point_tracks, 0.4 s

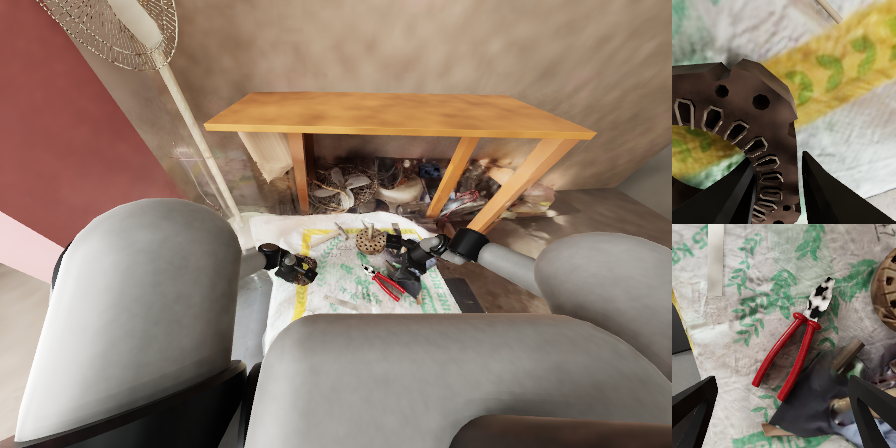R 208 143 632, -41 55 72, 26 -69 67, 89. L -173 219 758, -1 70 71, -42 64 -64, 30. Base. Camera 717, 1 -69 -72
0: (424.7, 250.3, 0.545)
1: (397.1, 280.9, 0.596)
2: (398.3, 253.4, 0.669)
10: (288.1, 261.7, 0.673)
11: (289.5, 283.7, 0.742)
12: (296.6, 273.4, 0.774)
base: (0.000, 0.000, 0.000)

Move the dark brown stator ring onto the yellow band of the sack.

0: (424.6, 250.3, 0.545)
1: (397.1, 280.9, 0.596)
2: (398.3, 253.5, 0.669)
10: (288.6, 261.2, 0.674)
11: (287.9, 286.2, 0.735)
12: (299.1, 269.8, 0.786)
base: (0.000, 0.000, 0.002)
